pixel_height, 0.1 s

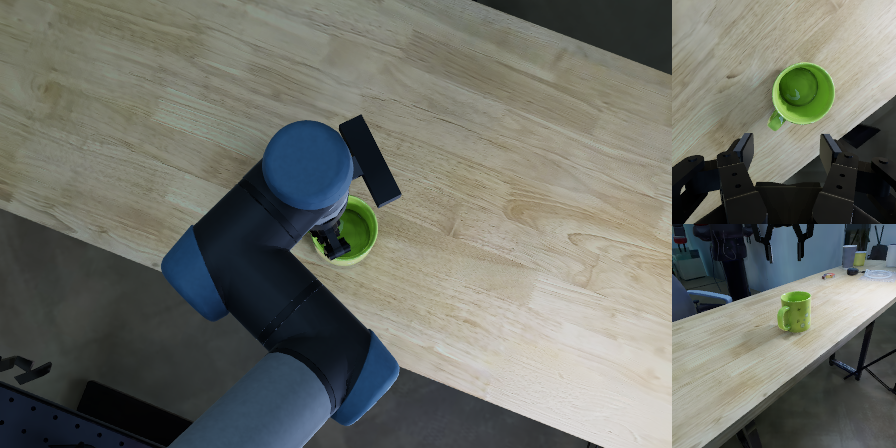R -23 1089 152, 0 100 0, 44 0 -90, 56. Camera 1294, 0 99 12, 100 0 0

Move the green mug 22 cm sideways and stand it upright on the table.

R328200163499500500496
